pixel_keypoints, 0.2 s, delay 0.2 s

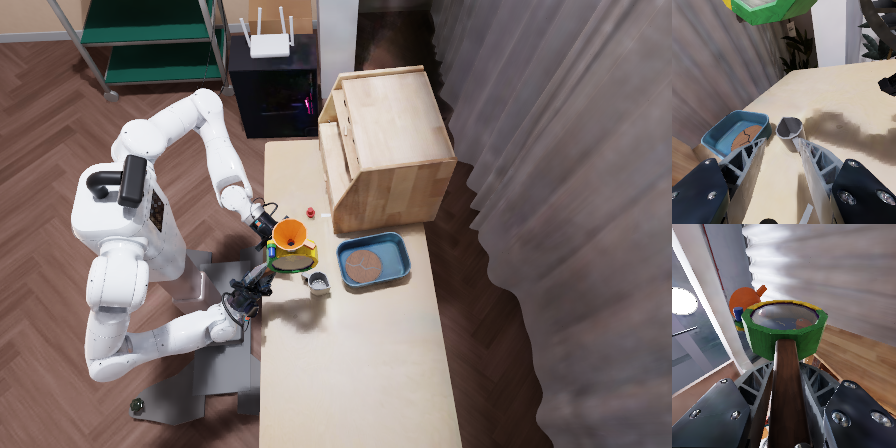R -198 126 1263, 63 -71 -32, 67 28 69, 24. L -143 93 1399, 70 70 12, -71 71 -1, 37. Camera 1431, 1 -46 -89

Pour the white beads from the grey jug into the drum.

R410604500430562507436565494 L427530533450573526461548540
